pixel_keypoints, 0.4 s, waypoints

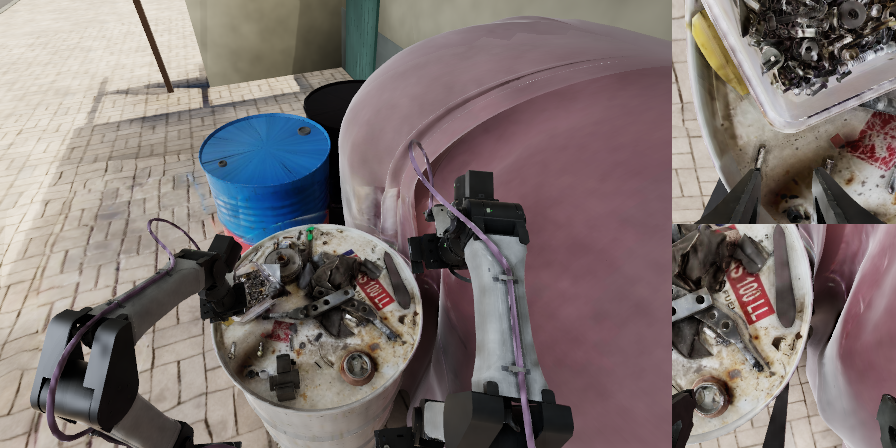R 207 73 671, -4 31 95, 100 -6 6, 90. L -256 225 808, 0 60 80, 96 -24 17, 26. Camera 834, -2 -70 -72

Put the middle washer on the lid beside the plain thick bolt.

R623532500573556500626550500 L402548598421579588403595574
